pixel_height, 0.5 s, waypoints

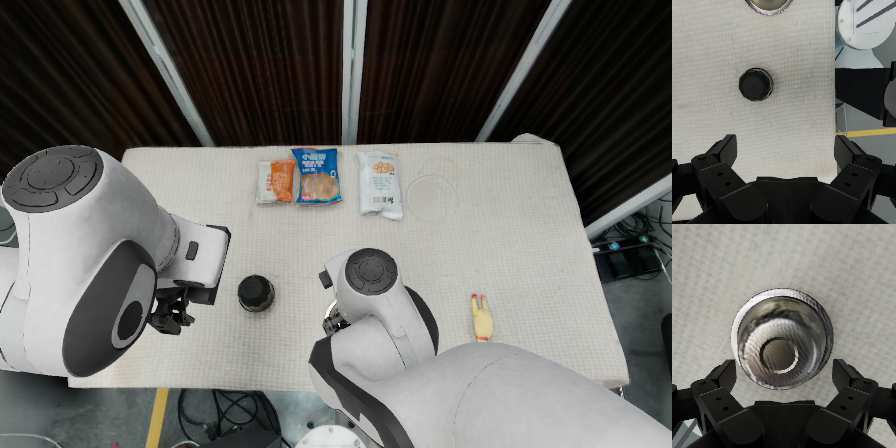R 50 809 147, 0 100 0, 89 0 46, 85. L -210 577 148, 0 100 -1, -12 -1 -99, 85. Camera 882, 1 91 41, 100 -1 0

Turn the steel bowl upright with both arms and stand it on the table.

R355318066500499500500
